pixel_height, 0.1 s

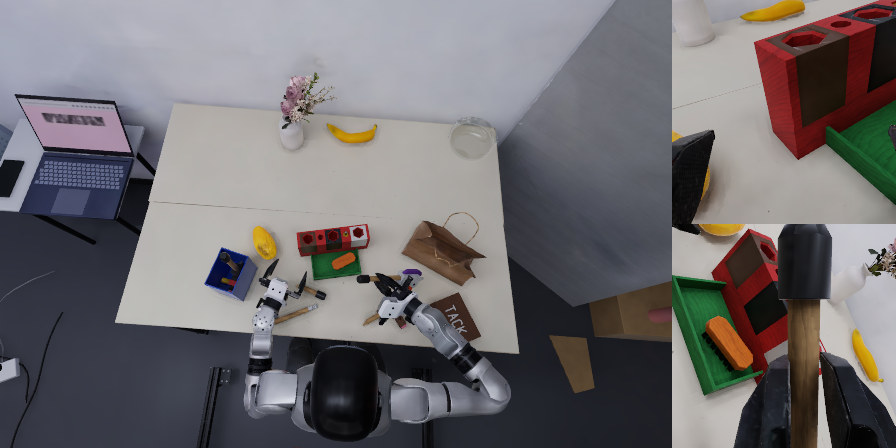R 119 946 204, -68 27 68, 33 -71 62, 14. L -119 1033 254, 37 16 91, 91 11 -39, 86. Camera 1124, 1 93 35, 100 -1 0

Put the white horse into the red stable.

R378279178500500500486 L287267112507497503500
